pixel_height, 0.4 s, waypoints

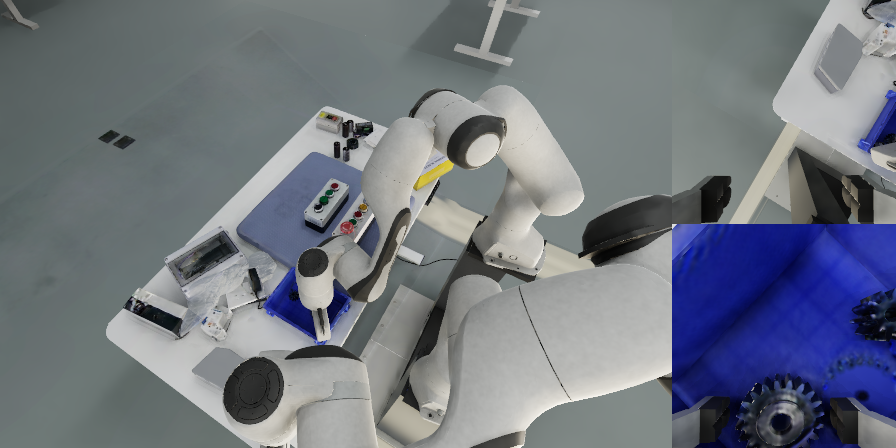R -54 979 390, 0 100 0, -21 0 98, 68. L -93 712 80, 0 100 0, 1 0 100, 75. Camera 995, 0 82 58, 100 0 0

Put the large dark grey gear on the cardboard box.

R319310019500501500494 L284422283500500500503
